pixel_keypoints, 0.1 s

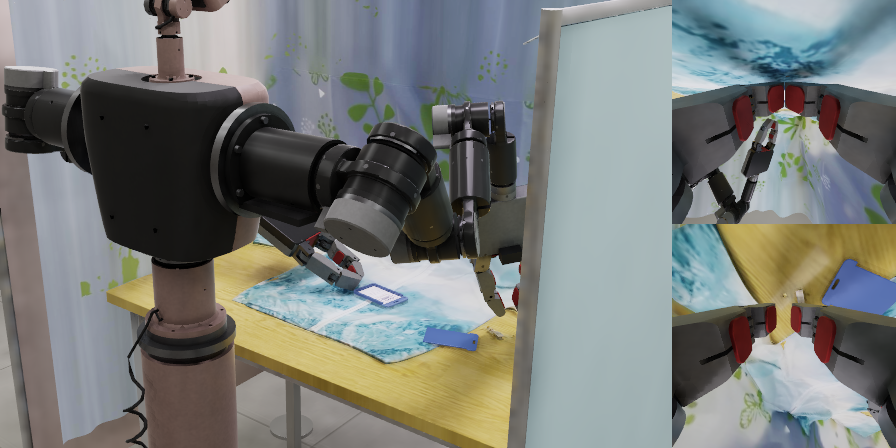R 341 164 1646, 15 83 54, -98 18 0, 27. L 53 133 1862, 76 60 -23, 47 -28 84, 3. Camera 752, 0 -95 -33

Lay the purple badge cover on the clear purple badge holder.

R676552496687623496667630493 L483540500525587499522590502
